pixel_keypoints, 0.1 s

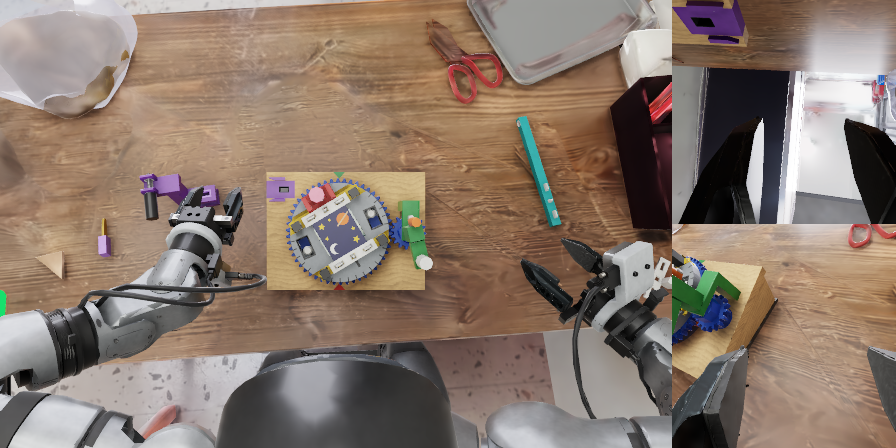R 272 40 603, -50 -61 62, 86 -36 35, 65. L -155 -41 624, 10 -66 74, -99 -4 9, 45. Camera 737, 0 -24 -97

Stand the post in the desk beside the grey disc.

R794650500686567499735528502 L361544490358452495407440487
